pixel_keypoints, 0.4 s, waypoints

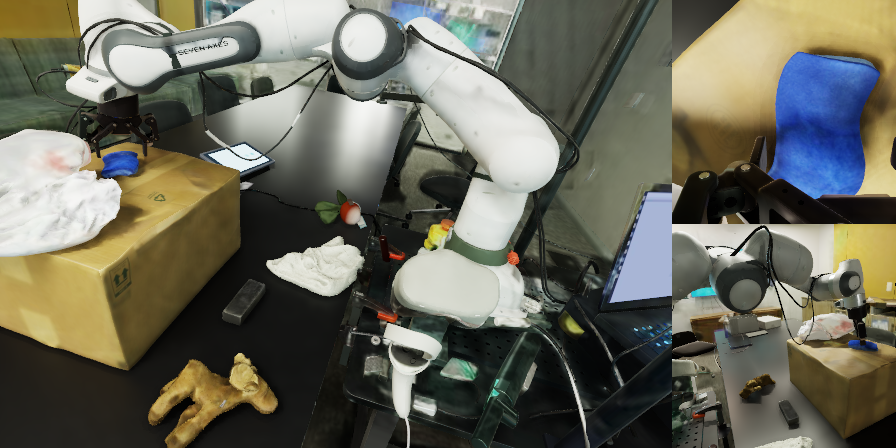R -506 -161 774, -32 74 59, 77 -17 62, 90. Camera 647, 16 -84 -52

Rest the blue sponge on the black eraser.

R284342519261412521310410514
